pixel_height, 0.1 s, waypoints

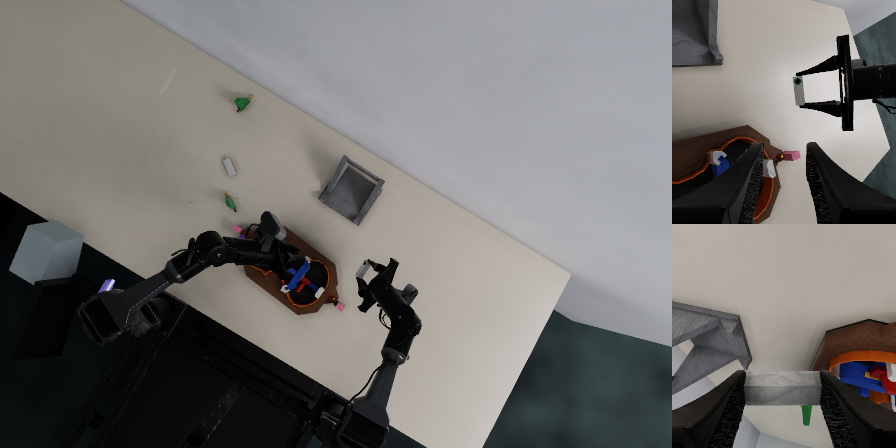R 79 1185 -34, -37 79 49, -53 25 -81, 52. L -103 1063 10, 76 65 -6, 47 -60 -65, 33. Camera 1314, -1 100 8, 100 1 0

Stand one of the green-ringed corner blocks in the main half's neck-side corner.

R358270152509496501459 L305257243496500499499
